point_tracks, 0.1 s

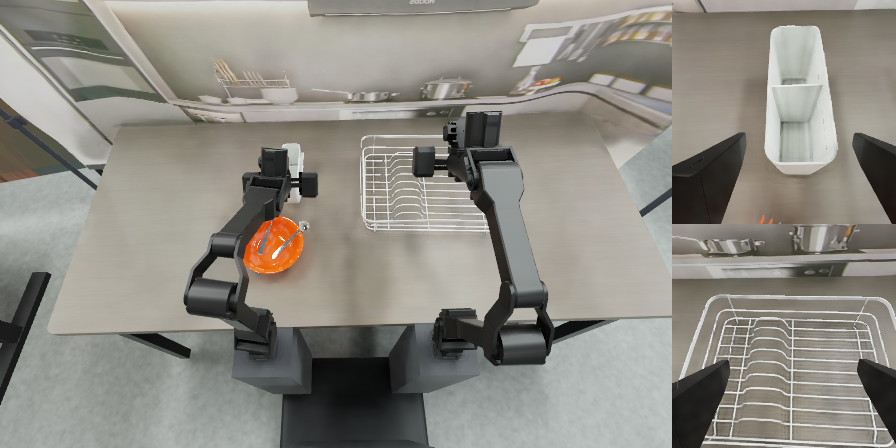R 250 -151 801, -1 -34 94, 100 -2 1, 86. L -137 -119 970, 2 -31 95, 100 0 -2, 72. Camera 909, -2 -48 -88
0: (467.5, 166.0, 0.688)
1: (424.6, 156.5, 0.801)
2: (471.9, 155.7, 0.801)
10: (277.5, 189.5, 0.856)
11: (302.4, 179.9, 0.969)
12: (268.5, 179.9, 0.971)

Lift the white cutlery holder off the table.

0: (467.5, 166.0, 0.688)
1: (424.5, 156.5, 0.801)
2: (472.0, 155.7, 0.801)
10: (278.8, 189.8, 0.879)
11: (303.3, 180.4, 0.992)
12: (270.1, 180.1, 0.995)
